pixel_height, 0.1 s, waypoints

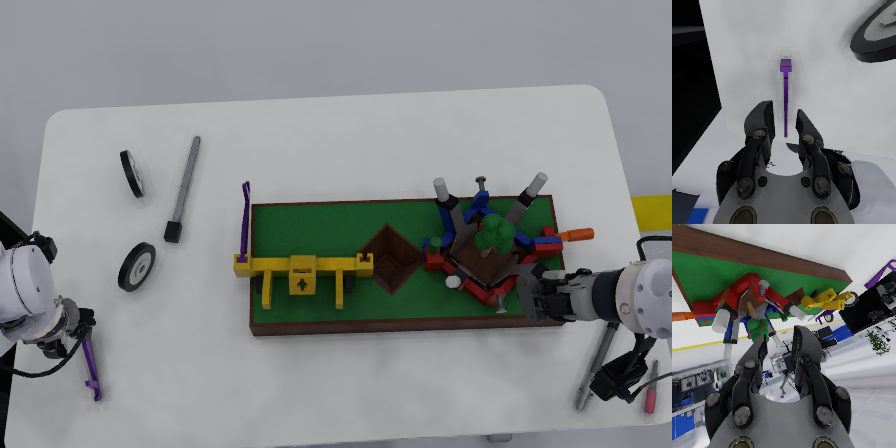R 249 803 251, -50 82 27, -83 -37 -43, 30. L -376 951 232, -2 100 4, 96 0 30, 27. Camera 1019, 0 92 39, 100 0 0

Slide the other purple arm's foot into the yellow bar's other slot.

R536293216500500500501 L077337060501501500501
